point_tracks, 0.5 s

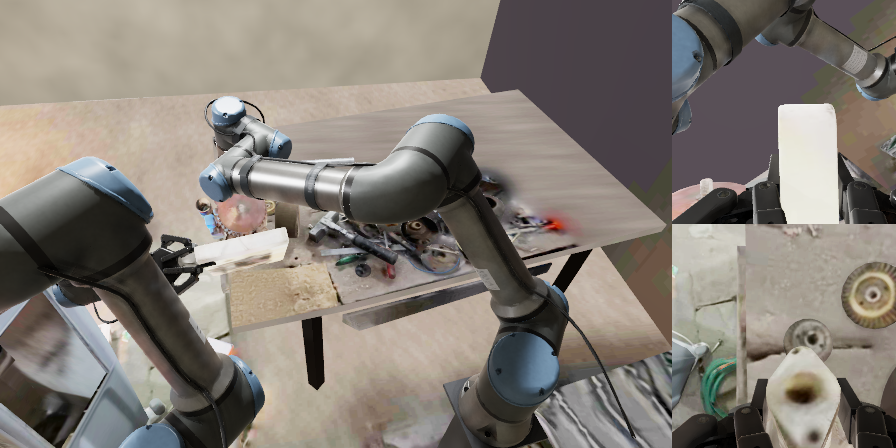R -273 -75 1203, -11 58 81, 96 -15 24, 45. L -276 68 927, 97 -25 0, 25 96 -15, 33. Camera 953, 0 -69 -72
0: (235.1, 168.0, 1.106)
1: (226.7, 198.8, 1.196)
2: (250.2, 195.7, 1.211)
10: (154.0, 269.4, 0.928)
11: (210.3, 267.4, 0.923)
12: (205.3, 243.6, 0.931)

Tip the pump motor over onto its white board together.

0: (235.5, 170.0, 1.082)
1: (233.6, 197.1, 1.181)
2: (242.9, 195.9, 1.188)
10: (155.9, 279.5, 0.922)
11: (211.2, 270.7, 0.922)
12: (209.1, 261.6, 0.923)
